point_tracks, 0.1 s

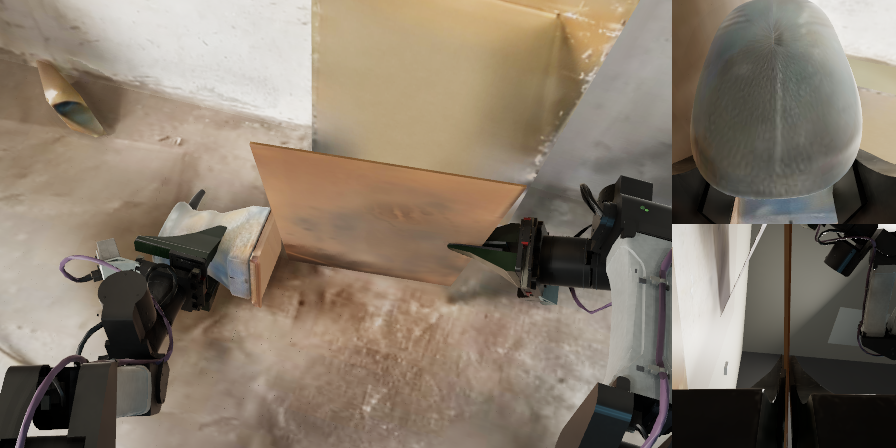R 144 25 849, -92 -7 38, -17 95 -25, 2. L -168 34 1032, 26 -70 67, 10 -67 -74, 64. Camera 1029, 0 -42 -91
0: (568.6, 253.9, 0.803)
1: (461.5, 236.4, 0.852)
2: (459.1, 254.7, 0.847)
10: (182.2, 314.8, 0.952)
11: (215.6, 228.4, 1.001)
12: (217.0, 266.8, 1.063)

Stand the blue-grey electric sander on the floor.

0: (562.4, 259.7, 0.825)
1: (458.6, 249.6, 0.878)
2: (457.0, 265.5, 0.872)
10: (164.0, 293.1, 0.916)
11: (196.0, 209.3, 0.969)
12: (198.2, 227.7, 1.003)
